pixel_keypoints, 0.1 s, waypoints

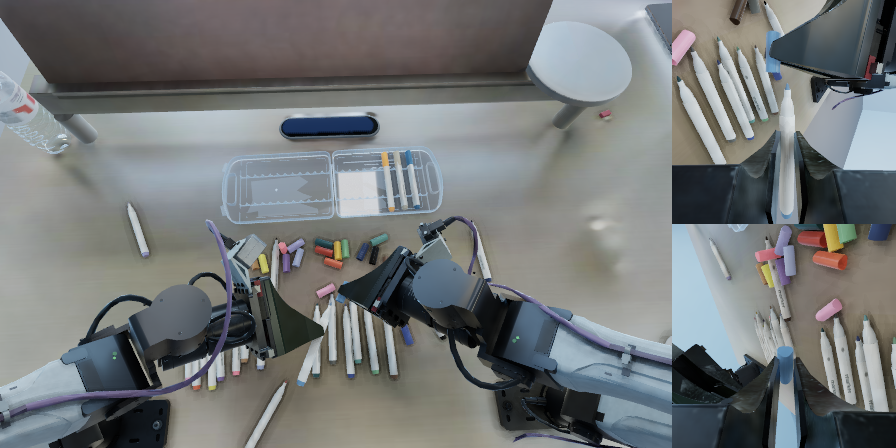R 22 101 556, -67 -25 70, 51 52 68, 11. L -34 146 514, 85 -15 50, 48 -13 -87, 11. Camera 646, 1 -35 -94

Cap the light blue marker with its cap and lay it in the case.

R578644480509581476514589465 L392696501479656510473653492
